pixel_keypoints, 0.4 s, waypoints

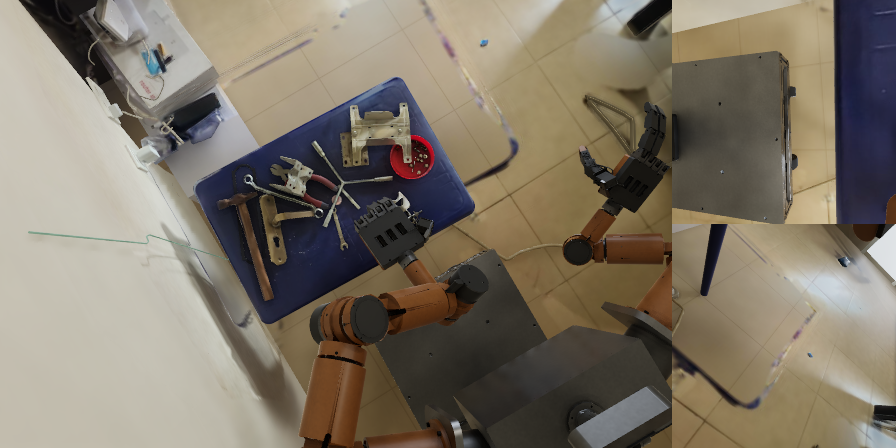R 744 -224 1400, -35 -63 70, -88 48 -1, 150, tips -94 -46 167, -184 -207 115, -160 -231 111, -37 -91 43, -19 -109 34. L 170 11 1414, 28 19 94, -90 -29 33, 74, tips -93 69 153, -119 145 154, -93 162 150, -37 91 42, -18 109 35. Camera 1474, 0 -10 -99

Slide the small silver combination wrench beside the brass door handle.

Ri500500500m500500500r500500500 L515512504504496498533508516t500500500i500499500m501499500r500500500l500500499
